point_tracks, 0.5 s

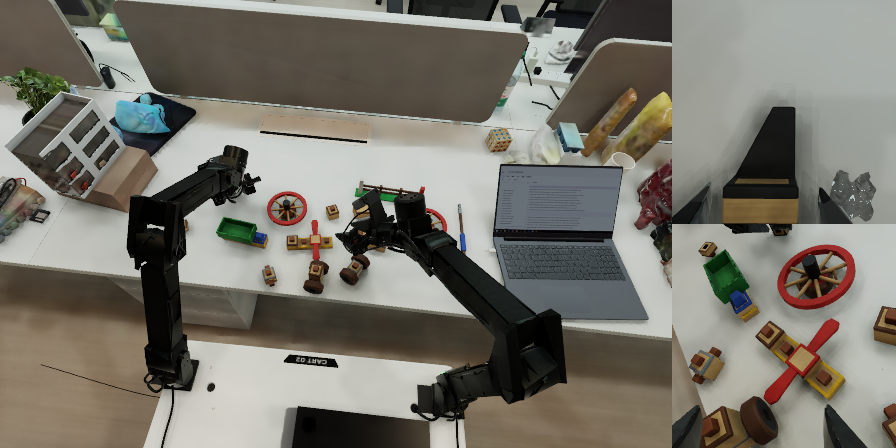R 27 16 845, -77 -7 63, 60 -40 69, 61. L -309 -94 1067, -23 8 97, 90 -35 24, 53. Camera 888, 2 -52 -85
0: (390.9, 235.2, 0.769)
1: (337.2, 237.9, 0.817)
2: (356.8, 223.9, 0.873)
10: (231.5, 185.9, 0.951)
11: (245.5, 189.1, 1.076)
12: (222.0, 197.1, 1.059)

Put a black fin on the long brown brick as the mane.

0: (391.0, 235.1, 0.769)
1: (337.2, 237.8, 0.816)
2: (357.0, 223.8, 0.873)
10: (231.1, 185.2, 0.957)
11: (244.4, 188.2, 1.082)
12: (222.3, 195.9, 1.066)
